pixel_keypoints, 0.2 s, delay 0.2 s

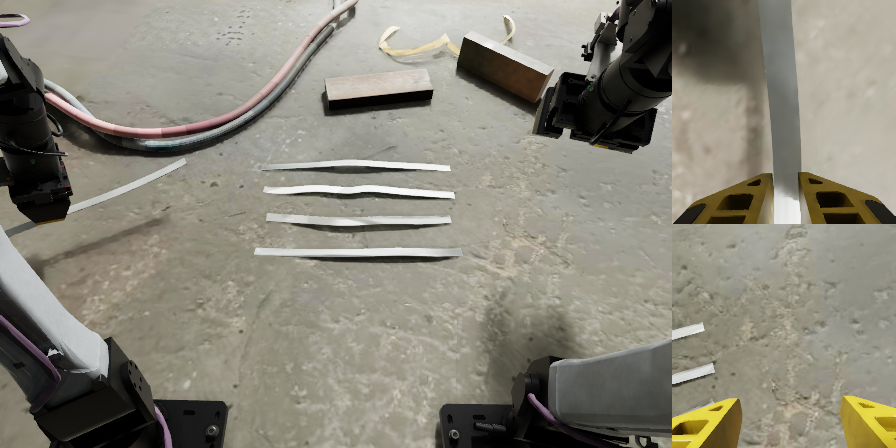R 306 -118 538, 15 11 98, 95 25 -18, 51. L -426 -17 616, -27 67 69, -51 -71 49, 13. Camera 564, -1 -57 -82

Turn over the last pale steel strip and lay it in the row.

R762358500668342473718391526 L229364362278409432282428452
